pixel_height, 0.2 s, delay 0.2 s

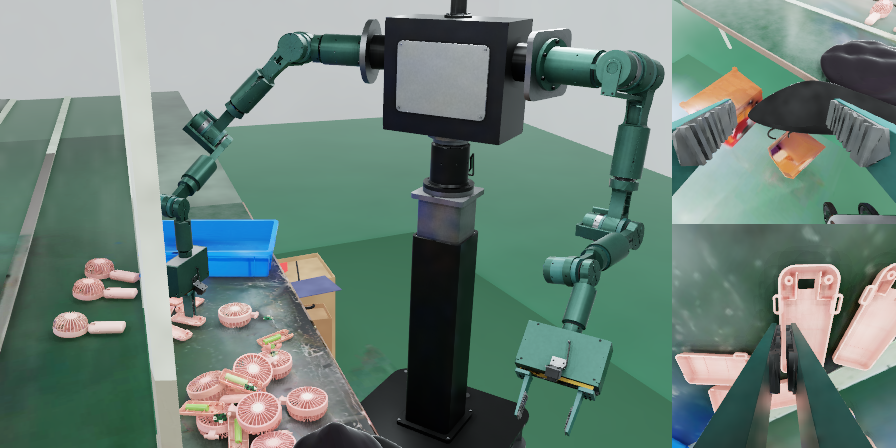R -397 881 1720, 1 100 0, -35 0 -94, 5. L 365 746 1045, -41 66 -63, -84 0 54, 80. Base. Camera 911, 0 34 94, 100 0 0

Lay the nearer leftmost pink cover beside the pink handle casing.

R202293087500514502495 L544418165500500500500
